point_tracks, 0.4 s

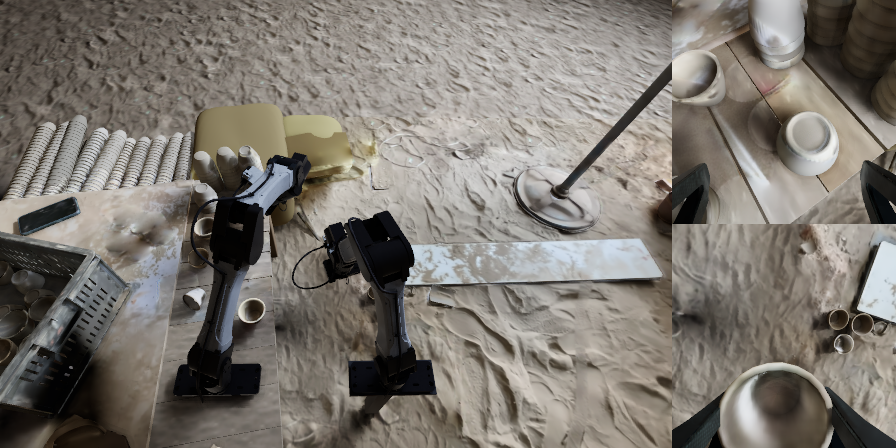R 12 152 1139, -8 32 95, 94 -29 18, 54. L -247 -63 1070, -71 20 68, 38 -70 61, 94. Camera 1427, 2 -57 -82
0: (343.4, 263.5, 1.025)
1: (328.9, 275.1, 1.132)
2: (350.4, 267.8, 1.145)
10: (277.8, 192.9, 0.989)
11: (263.7, 191.1, 1.104)
12: (243.9, 216.1, 1.035)

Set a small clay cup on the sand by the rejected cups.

0: (358.3, 276.6, 1.136)
1: (343.2, 285.8, 1.242)
2: (361.7, 279.1, 1.256)
10: (295.7, 207.1, 1.041)
11: (275.1, 196.6, 1.142)
12: (258.2, 223.1, 1.079)
